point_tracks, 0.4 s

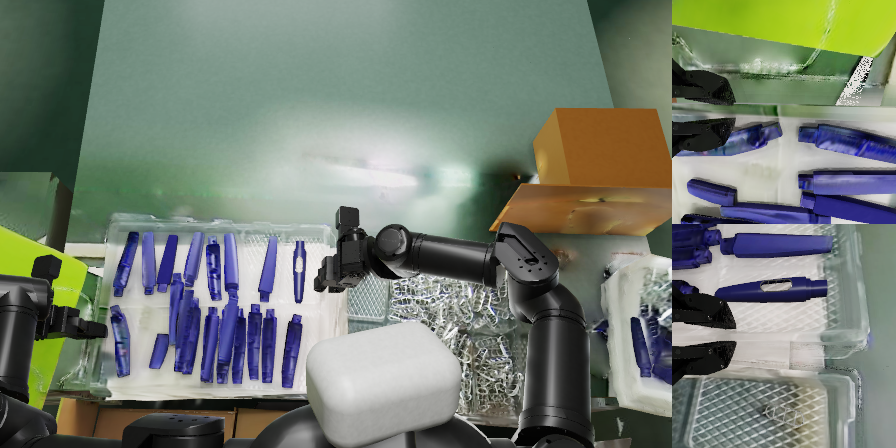R -27 159 1254, -26 39 89, 97 11 24, 13. L -548 259 1206, 27 37 89, 96 -16 -22, 14. Camera 1257, 1 -40 -92
0: (338.0, 274.7, 1.148)
1: (318.3, 289.0, 1.250)
2: (331.6, 290.0, 1.258)
10: (62.9, 324.7, 1.099)
11: (107.1, 334.1, 1.202)
12: (94.7, 335.7, 1.209)

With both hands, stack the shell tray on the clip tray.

0: (359.0, 272.1, 1.126)
1: (339.7, 286.9, 1.230)
2: (347.8, 287.5, 1.235)
10: (80.1, 322.3, 1.076)
11: (121.1, 332.3, 1.181)
12: (113.5, 333.2, 1.185)
